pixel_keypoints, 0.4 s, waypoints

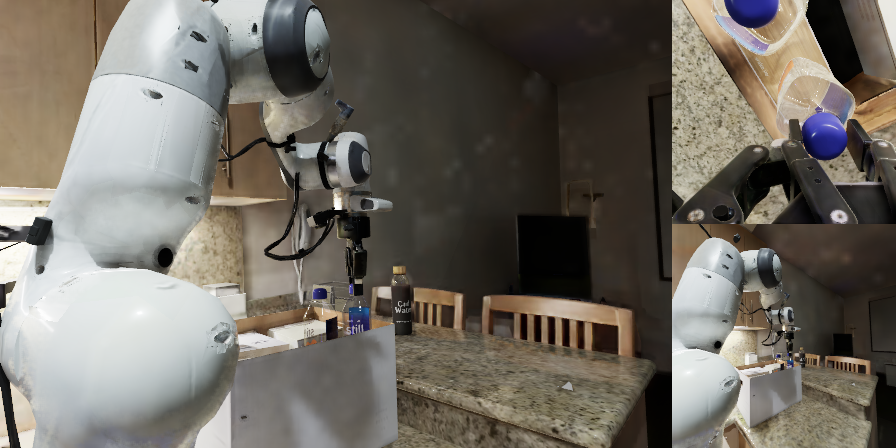R 45 146 894, 4 100 -3, -15 4 99, 38. Camera 460, -4 -100 3

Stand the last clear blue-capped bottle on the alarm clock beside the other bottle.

R517485501523566473514561528
